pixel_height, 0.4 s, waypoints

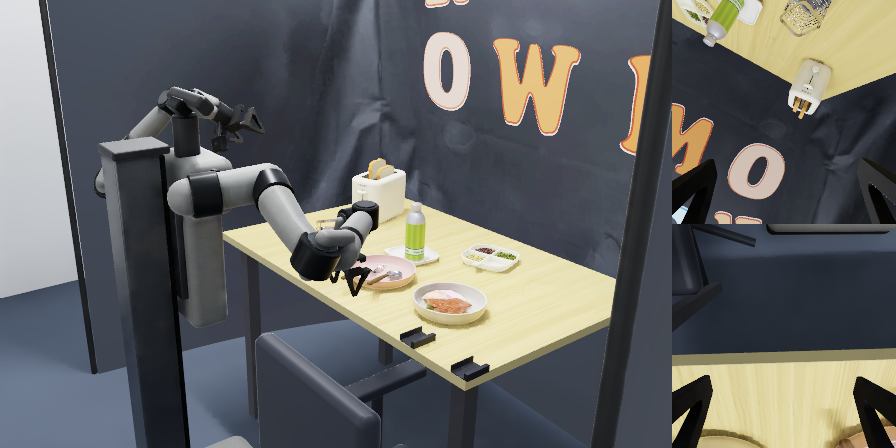R 21 738 1568, 0 100 0, -56 0 83, 89. L -243 426 1906, 65 61 44, -74 40 53, 89. Base. Camera 843, 0 34 94, 100 0 0

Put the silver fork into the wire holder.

B520499500
